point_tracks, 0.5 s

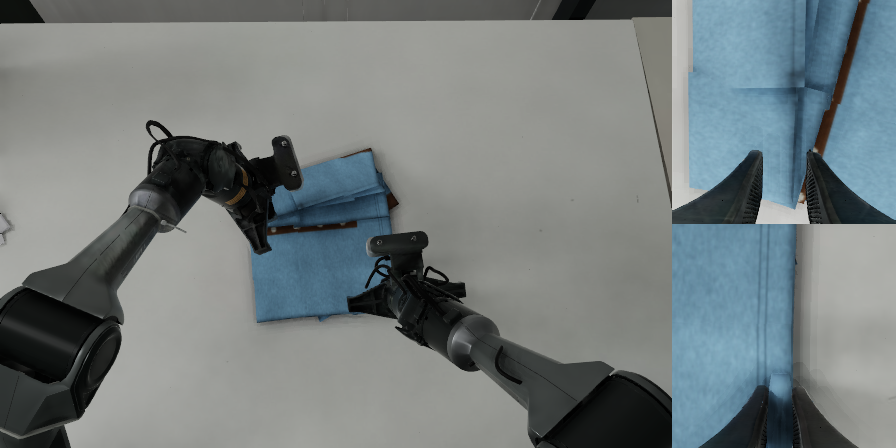R 94 99 883, -5 -2 100, 99 -12 5, 12. L -105 -23 884, 25 21 95, 30 91 -28, 24. Camera 891, 0 -33 -94
0: (412.7, 301.1, 0.763)
1: (387.7, 290.7, 0.883)
2: (408.5, 288.1, 0.884)
10: (233.0, 187.4, 0.771)
11: (270.1, 221.7, 0.878)
12: (262.3, 195.6, 0.890)

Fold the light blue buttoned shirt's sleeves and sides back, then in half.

0: (412.7, 301.2, 0.764)
1: (391.6, 290.3, 0.883)
2: (404.7, 288.7, 0.884)
10: (238.0, 192.3, 0.794)
11: (273.2, 219.5, 0.903)
12: (269.8, 207.8, 0.909)
